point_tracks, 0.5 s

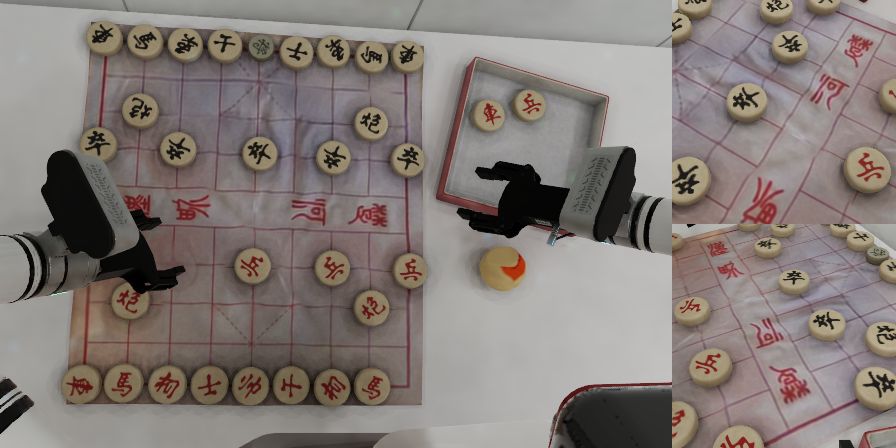R 181 -38 841, -69 -18 70, 43 -88 20, 53. L -205 28 775, 30 -4 95, 46 88 -11, 57. Camera 870, 11 -17 -98
0: (568.2, 209.6, 0.757)
1: (467.9, 219.5, 0.833)
2: (490.0, 169.5, 0.848)
10: (93.8, 257.7, 0.661)
11: (174.9, 277.6, 0.771)
12: (146.1, 219.2, 0.779)

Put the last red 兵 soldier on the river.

0: (588.8, 182.9, 0.765)
1: (494.1, 176.9, 0.853)
2: (531.2, 140.7, 0.868)
10: (116.5, 224.5, 0.674)
11: (193.8, 249.2, 0.784)
12: (166.2, 190.7, 0.792)
